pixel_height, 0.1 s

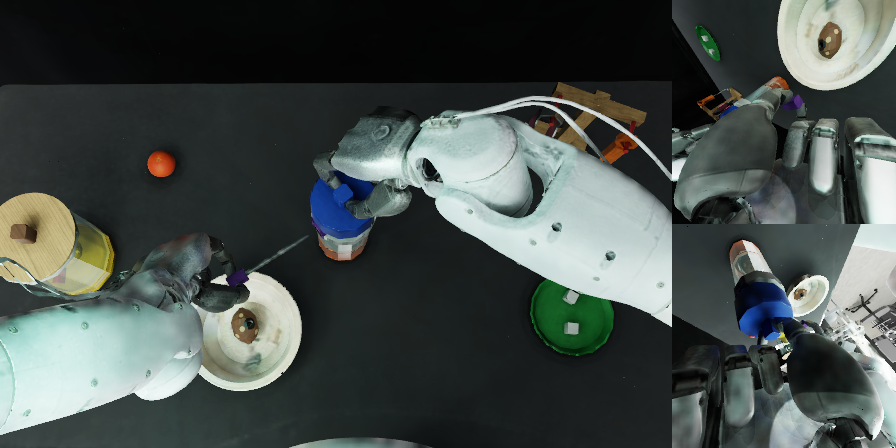R 11 729 218, -21 97 -14, 52 -1 -85, 16, tips -49 -79 196, -47 -105 196, -26 -72 102, -8 -80 92, 10 -87 83. L -131 798 121, 42 90 -10, -56 35 75, 14, tips -41 86 189, -42 109 190, -23 77 100, -6 82 91, 13 89 80. Camera 951, 0 97 24, 100 0 0

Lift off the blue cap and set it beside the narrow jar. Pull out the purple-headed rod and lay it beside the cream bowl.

R345195228500500500484t500500500i500501500r500500500 L237281153500500500486t500500500m500500500r500500500
